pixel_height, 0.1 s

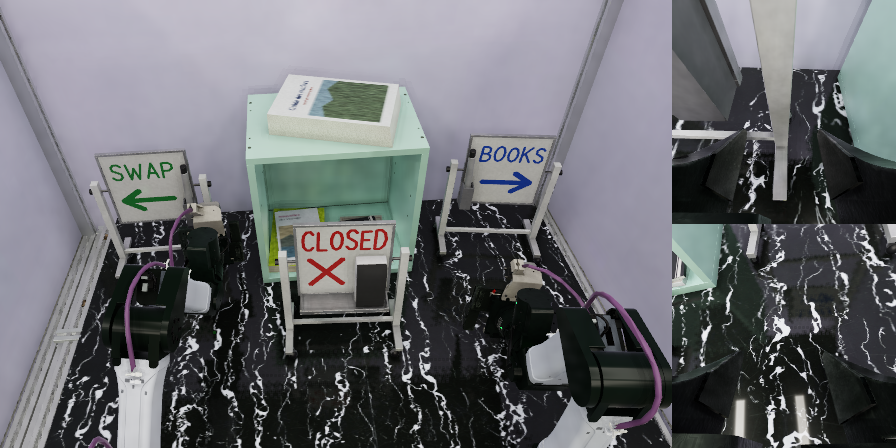R 316 871 670, -6 34 94, 99 16 0, 87. L -279 860 856, -12 16 98, 99 0 12, 77. Camera 926, 0 68 73, 100 0 0

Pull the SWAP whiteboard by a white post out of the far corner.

R488309055 L213232087508500501499
